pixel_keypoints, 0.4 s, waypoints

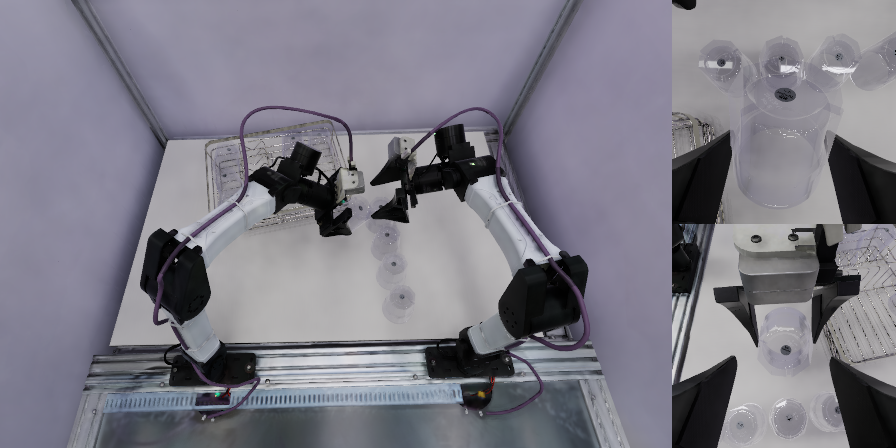R 87 -58 811, -95 14 27, 1 -86 51, 84. L 26 -19 889, 82 24 52, 7 86 -51, 79. Camera 947, -2 -51 -86

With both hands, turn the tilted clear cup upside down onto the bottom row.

R592446496539490494536435490 L469469484516506489514474466
